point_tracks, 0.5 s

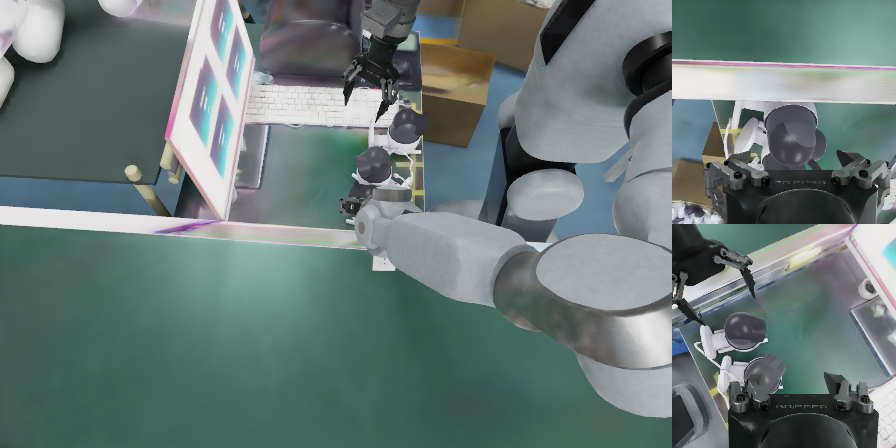R 53 -233 898, -22 59 78, -84 -52 16, 71. L 80 -46 937, -1 -16 99, -100 -2 -1, 102. Camera 947, 0 -46 -89
0: (378.5, 61.0, 0.805)
1: (380.0, 122.5, 0.891)
2: (342.9, 101.3, 0.905)
10: (378.6, 209.9, 0.819)
11: (344.7, 202.2, 0.937)
12: (400.8, 203.6, 0.938)

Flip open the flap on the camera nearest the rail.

0: (379.0, 58.0, 0.801)
1: (380.7, 120.0, 0.887)
2: (343.7, 99.2, 0.902)
10: (379.2, 207.9, 0.808)
11: (344.8, 200.2, 0.926)
12: (401.7, 201.5, 0.927)
